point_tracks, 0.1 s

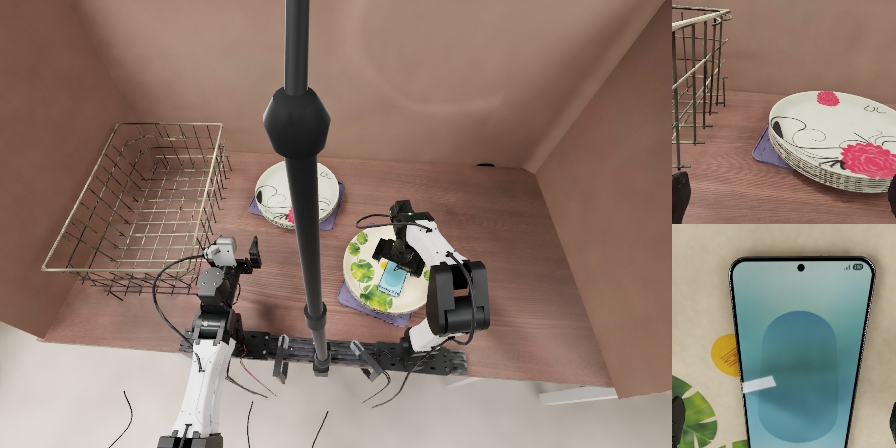R 181 130 970, -2 53 85, 90 39 -22, 96. L -274 45 890, 4 -79 61, 100 1 -5, 97. Camera 964, 2 -54 -84
0: (403.1, 248.2, 0.868)
1: (377.5, 258.6, 0.983)
2: (413.3, 274.5, 0.957)
10: (227.8, 278.3, 0.817)
11: (258.8, 240.1, 0.887)
12: (217.9, 239.7, 0.893)

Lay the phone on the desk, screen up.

0: (402.3, 253.8, 0.884)
1: (377.2, 265.2, 0.996)
2: (412.9, 279.9, 0.970)
